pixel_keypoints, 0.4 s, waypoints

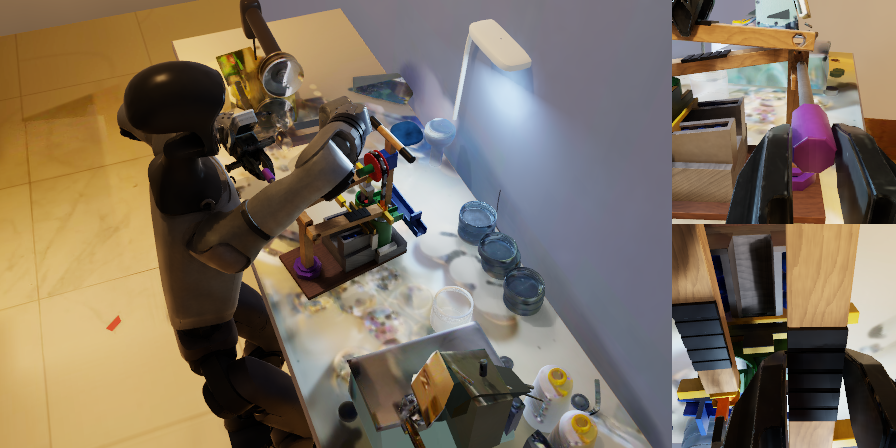R 5 -74 1202, 2 56 83, -51 -71 49, 22. L -132 -95 1264, 51 62 -60, -86 37 -36, 16. Camera 1028, 0 -67 -75

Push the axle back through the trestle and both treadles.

R502374500506445504500434495 L403370505425422507435416503
